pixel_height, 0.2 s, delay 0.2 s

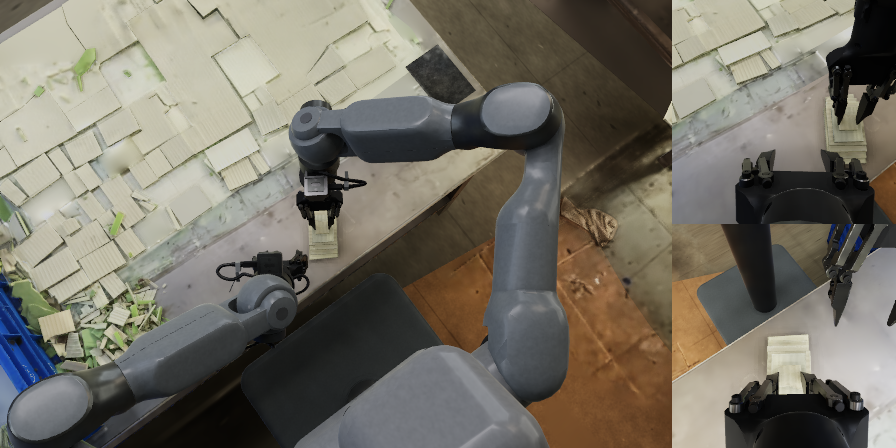R -31 1354 263, 3 94 -35, -100 1 -5, 29. L -111 1314 199, -1 89 46, 100 0 4, 62. Camera 1400, 0 98 19, 100 0 0

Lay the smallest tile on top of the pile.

R322226047500500500516 L282253087500500500499
